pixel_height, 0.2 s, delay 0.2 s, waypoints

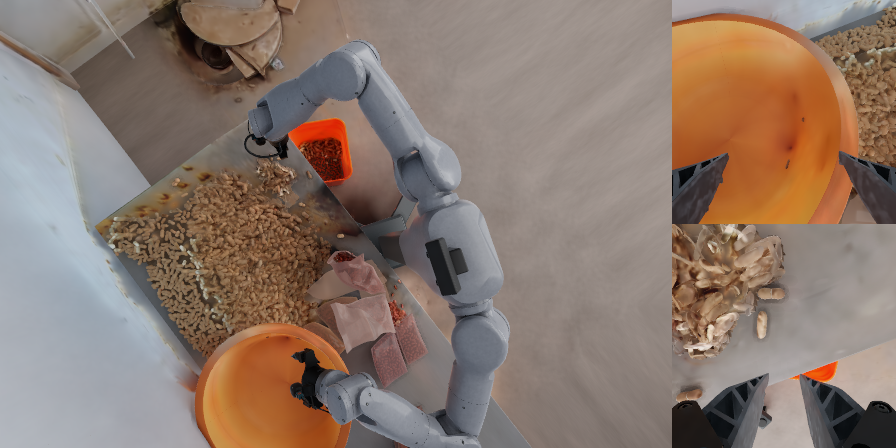R -189 1179 333, 1 100 2, -27 -2 96, 23. L -107 948 -364, -57 81 -12, -18 1 98, 83. Camera 1255, 0 100 4, 100 0 0

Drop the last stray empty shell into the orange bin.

R279155045498514501501
